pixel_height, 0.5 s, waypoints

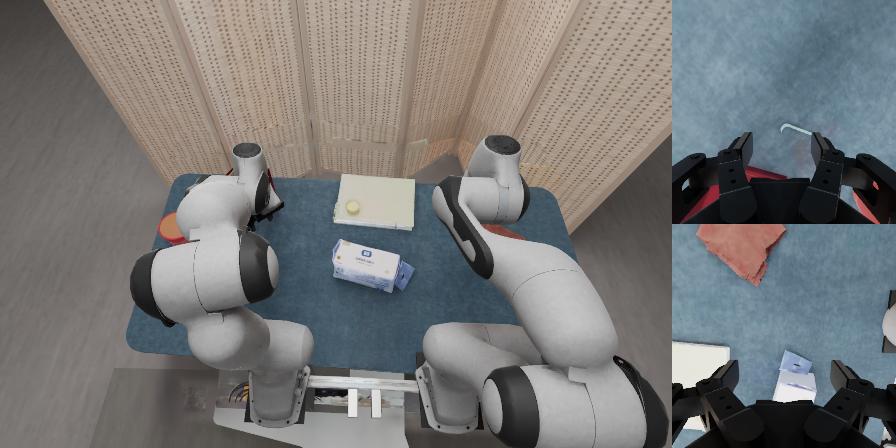R 319 887 522, 0 100 1, -5 1 -100, 85. L -265 1021 627, -8 100 -4, -76 -9 -65, 54. Camera 1193, -2 86 52, 100 2 0

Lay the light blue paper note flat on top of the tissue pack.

L259228071492558505501
